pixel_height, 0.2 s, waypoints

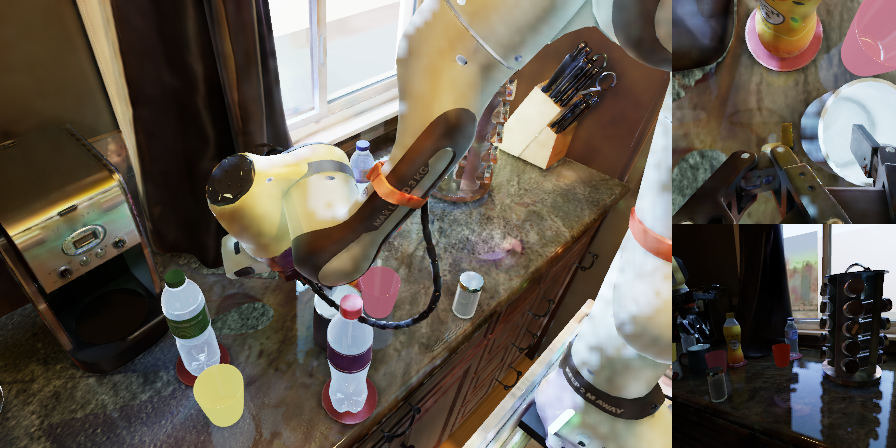R -36 630 546, 25 91 32, 83 -3 -56, 48. Camera 749, 0 66 75, 100 0 0

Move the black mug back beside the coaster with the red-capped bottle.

R320290096503501501492
